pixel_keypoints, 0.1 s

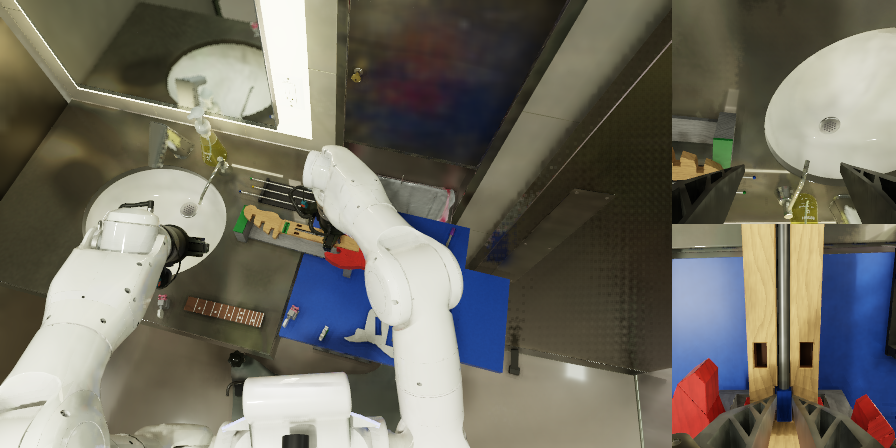R -2 33 1083, 2 46 89, 27 -86 43, 8. L -336 40 937, -9 3 100, -99 -11 -9, 58. Camera 1083, 1 -44 -90

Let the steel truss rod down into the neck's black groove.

R498486500497531497501509502 L331528500327525499367530500
